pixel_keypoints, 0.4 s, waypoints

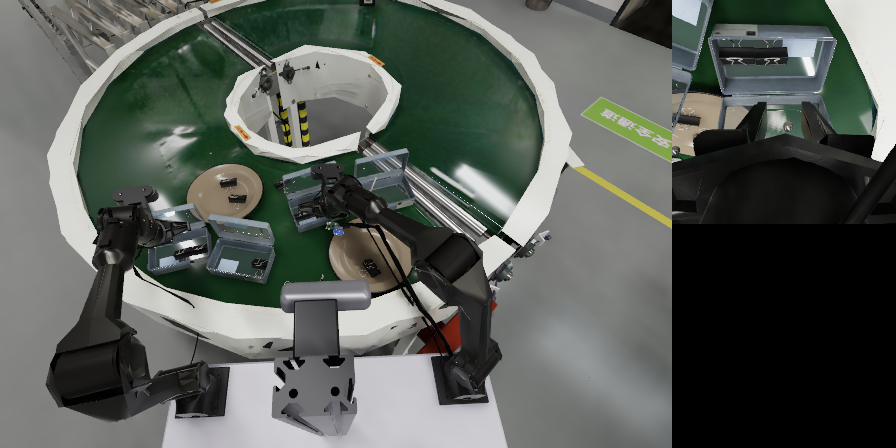R -26 -33 945, -20 13 97, -98 5 -21, 30. L -422 36 835, -22 16 96, -94 23 -25, 29. Camera 877, -2 -54 -84

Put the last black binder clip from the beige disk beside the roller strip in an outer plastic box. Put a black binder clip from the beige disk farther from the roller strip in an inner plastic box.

R505489470510501473490496479 L320458500326478504350472501
